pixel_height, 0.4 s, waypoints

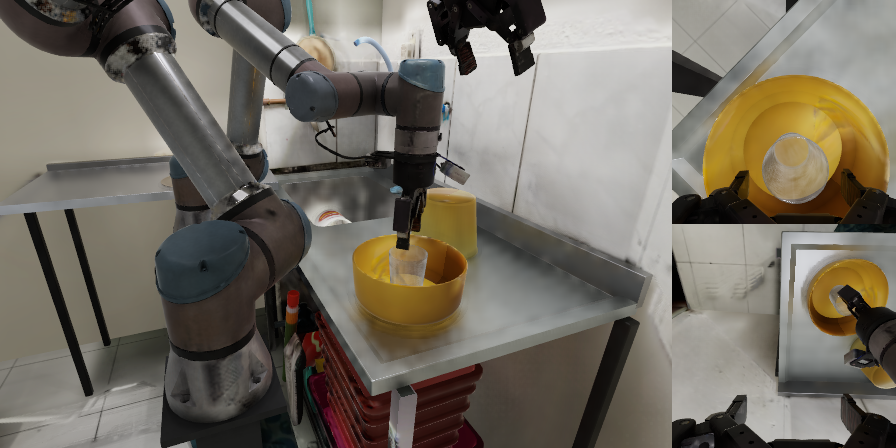R 200 4 512, 47 86 17, -37 1 93, 88. L 142 308 667, 1 100 0, 41 0 91, 88. Camera 442, 0 38 92, 100 0 0

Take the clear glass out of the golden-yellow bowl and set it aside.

L407255100500500500500
